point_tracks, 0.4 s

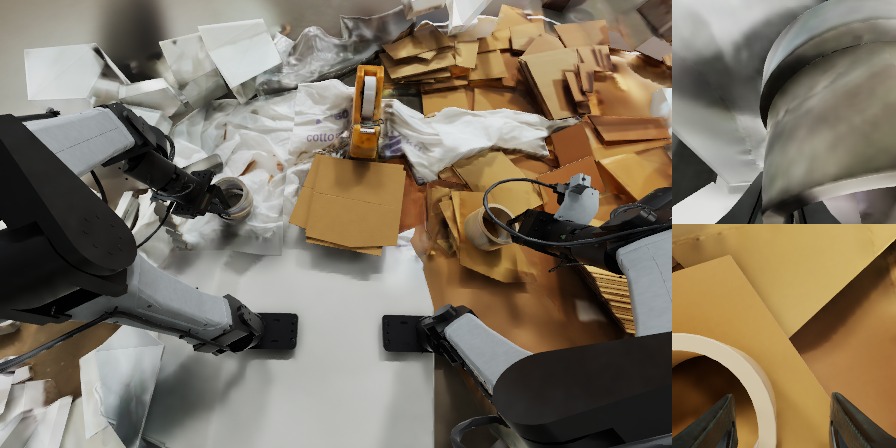R 388 8 491, 7 -16 98, 95 32 -2, 46. L -257 -30 548, 38 39 84, 22 -92 33, 13. Camera 561, -1 -32 -95
0: (576.3, 241.5, 0.372)
1: (507.4, 222.9, 0.491)
2: (537.9, 233.1, 0.490)
10: (175.9, 183.0, 0.447)
11: (227.6, 204.6, 0.553)
12: (222.3, 217.4, 0.542)

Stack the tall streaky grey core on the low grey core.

0: (562.9, 242.8, 0.387)
1: (498.2, 225.3, 0.506)
2: (527.5, 235.2, 0.505)
10: (174.0, 183.8, 0.443)
11: (224.1, 207.7, 0.549)
12: (221.0, 215.5, 0.542)
